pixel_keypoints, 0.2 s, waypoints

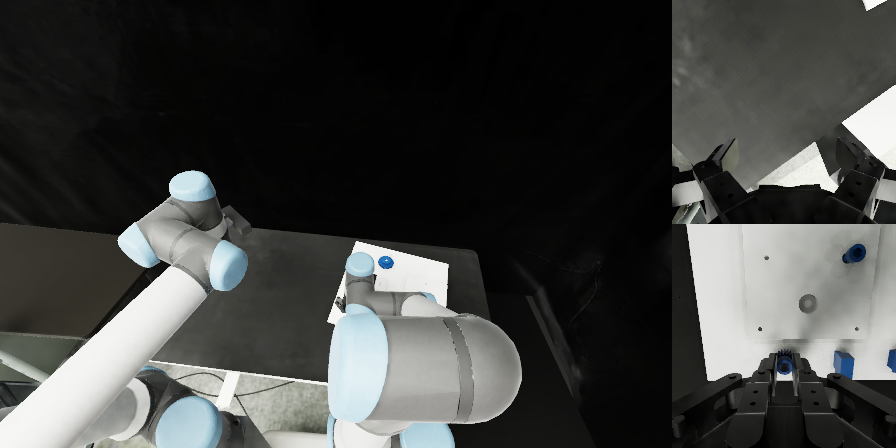R 58 309 999, -3 71 71, 95 23 -20, 14. L -291 122 794, -3 68 73, 71 53 -47, 85. Camera 964, 3 -70 -71

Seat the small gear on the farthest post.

R520607493514635493520637495 L379525500
